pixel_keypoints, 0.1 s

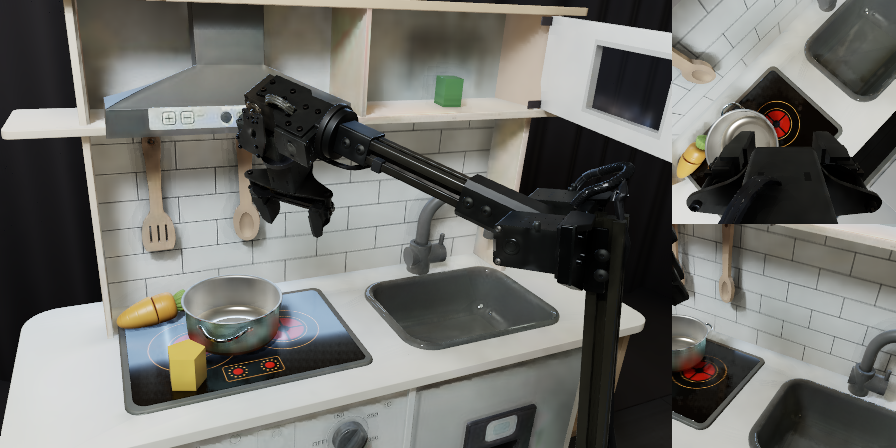R -46 -9 616, 9 63 77, 91 26 -32, 50. Camera 396, 4 -93 -37

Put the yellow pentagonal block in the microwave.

R390413507387537486438572462
